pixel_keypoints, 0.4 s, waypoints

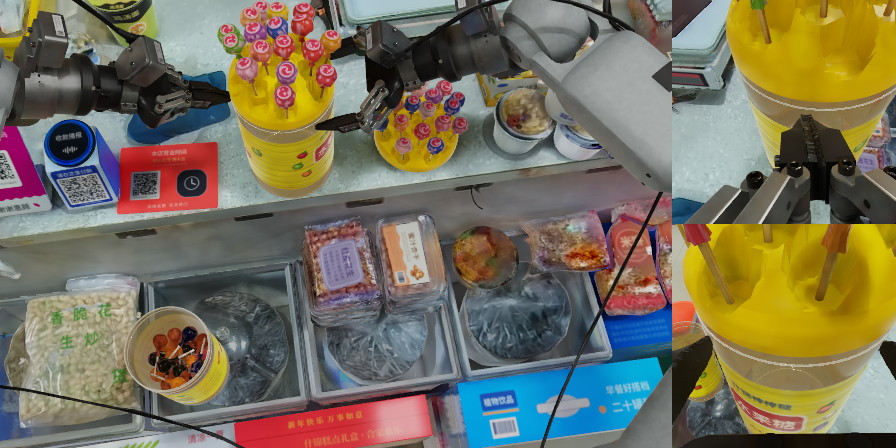R -28 -171 834, -90 18 40, -2 -93 37, 100. L -144 -165 824, 79 -5 61, 33 88 -35, 0. Camera 925, 0 -37 -93

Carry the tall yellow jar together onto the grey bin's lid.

R560321466473420465472298467 L300353467395373468392353468
